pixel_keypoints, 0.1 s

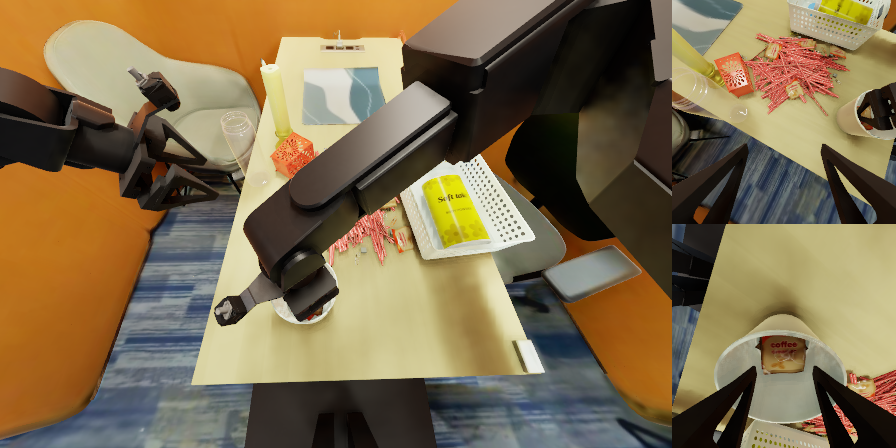R -53 105 360, 0 52 85, -59 -69 42, 63. L -211 -76 340, 53 15 84, 49 75 -44, 82. Base. Camera 444, 1 -51 -86

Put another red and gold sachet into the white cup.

R452534403482618422453552438 L257376500376460503362401497 B500500500
